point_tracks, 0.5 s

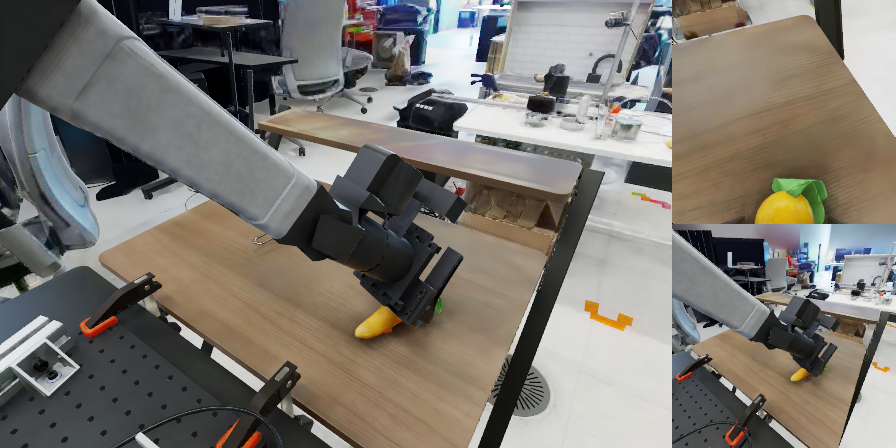R 99 108 524, 62 33 71, 56 44 -70, 64. Camera 394, -1 -84 -54
0: (356.9, 284.2, 0.439)
1: (388.2, 286.3, 0.553)
2: (430.9, 322.6, 0.495)

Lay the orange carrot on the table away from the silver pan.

0: (357.2, 284.1, 0.439)
1: (398.7, 294.7, 0.538)
2: (419.3, 312.2, 0.510)
